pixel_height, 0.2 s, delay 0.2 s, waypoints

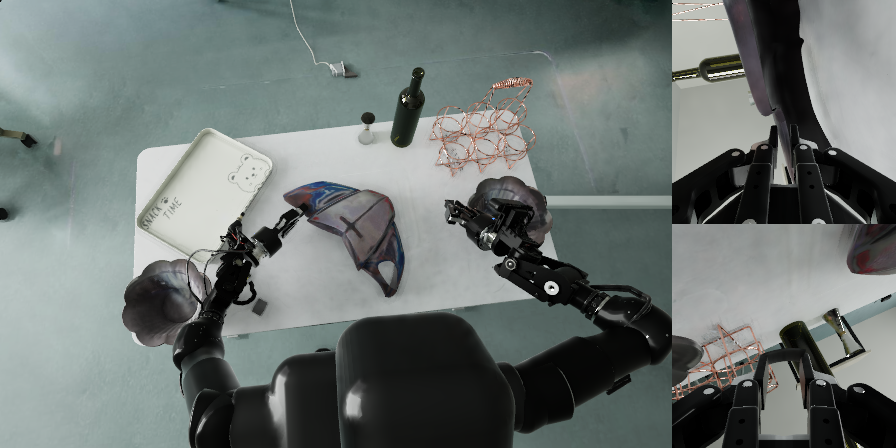R 292 1019 381, -32 62 71, -91 -41 -5, 27. L -104 1091 397, 66 19 73, -23 97 -5, 14. Camera 1166, -1 95 31, 100 1 0

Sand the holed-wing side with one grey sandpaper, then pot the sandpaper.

R468202160498503491473 L304212066498502503486
